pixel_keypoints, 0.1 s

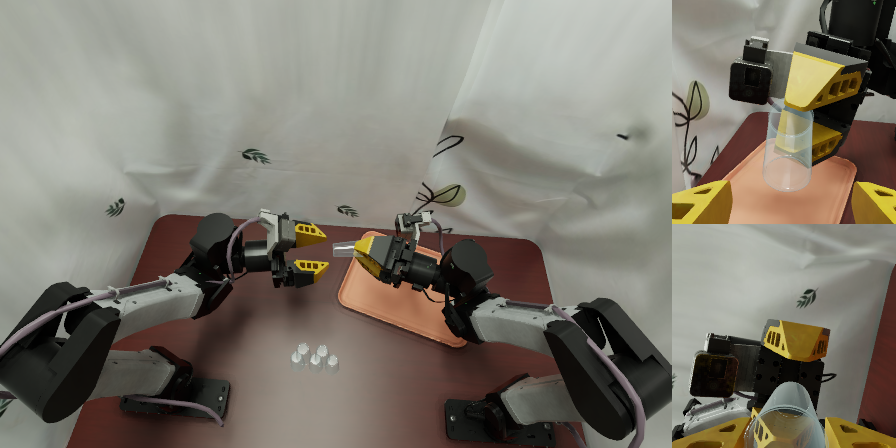R 46 47 741, -94 -31 11, -2 39 92, 30. L -27 50 738, 99 -6 8, 10 82 -56, 52. Camera 871, 2 -55 -83

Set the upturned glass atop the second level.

R588571500526533503524545497 L423546502492567500488513504
